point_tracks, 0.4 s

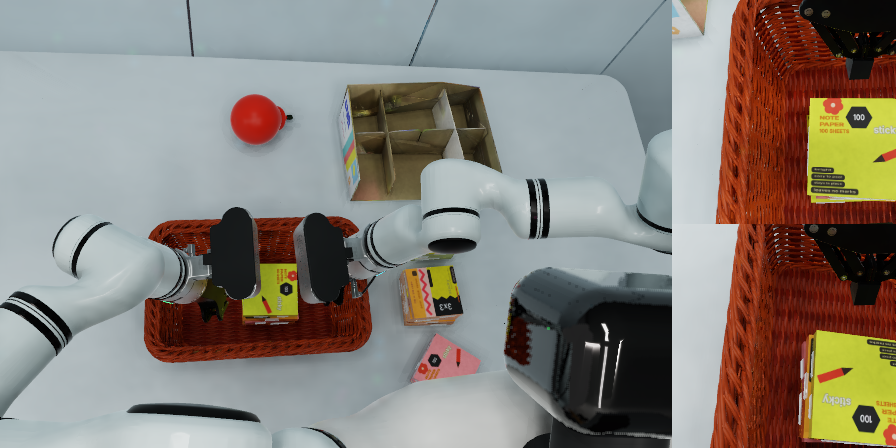R -35 83 890, -46 30 83, -13 -95 28, 0. L -155 94 866, 15 21 97, 11 97 -23, 0. Camera 928, 15 -40 -91
0: (351.7, 260.9, 0.790)
1: (312.3, 288.9, 0.888)
2: (310.7, 275.3, 0.893)
10: (193.1, 281.1, 0.750)
11: (225.5, 298.6, 0.863)
12: (224.4, 284.4, 0.868)

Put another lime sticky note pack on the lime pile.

0: (350.6, 264.1, 0.793)
1: (311.4, 290.8, 0.891)
2: (310.3, 277.2, 0.897)
10: (195.2, 279.7, 0.756)
11: (227.4, 296.7, 0.870)
12: (226.8, 282.5, 0.874)
